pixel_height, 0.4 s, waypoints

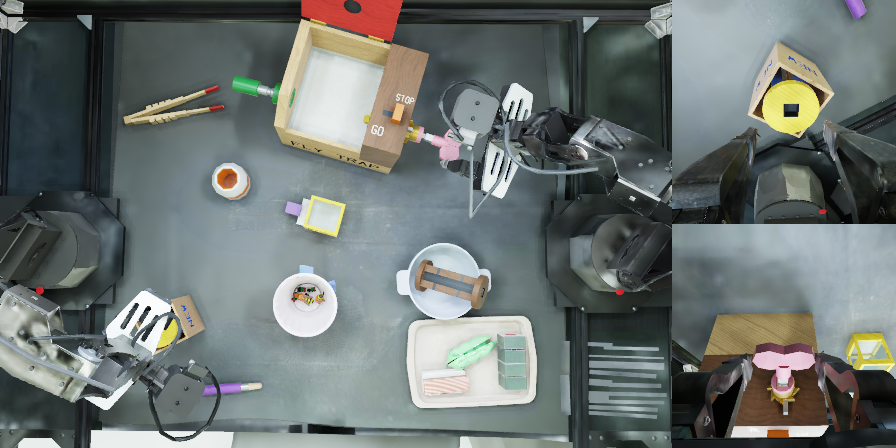R 181 767 169, -52 84 17, -31 0 -95, 53. L -268 749 -112, -2 100 2, -52 1 -86, 50. Camera 910, 0 100 6, 100 0 0

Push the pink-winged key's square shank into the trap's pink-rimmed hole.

R444142144500499500487 L150334160500500500501
